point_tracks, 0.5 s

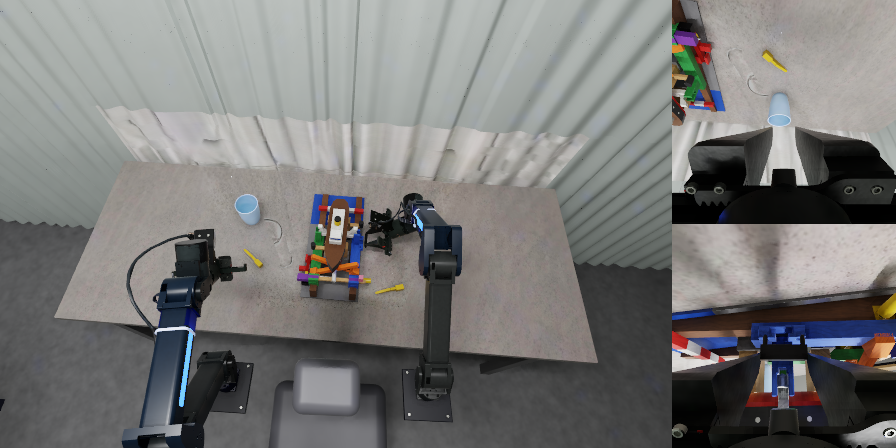R 112 48 1212, -75 31 58, -11 81 -58, 45. L -301 103 924, -5 -12 99, -100 7 -4, 23. Camera 1173, 0 -47 -88
0: (400.2, 227.6, 1.143)
1: (370.1, 230.5, 1.231)
2: (369.0, 246.7, 1.193)
10: (203.7, 276.8, 0.805)
11: (210.0, 265.1, 0.923)
12: (226.9, 263.9, 0.925)

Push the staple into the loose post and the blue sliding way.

0: (397.9, 226.8, 1.144)
1: (366.5, 234.5, 1.215)
2: (366.2, 239.5, 1.204)
10: (203.6, 276.8, 0.805)
11: (209.7, 265.0, 0.923)
12: (227.0, 263.8, 0.925)
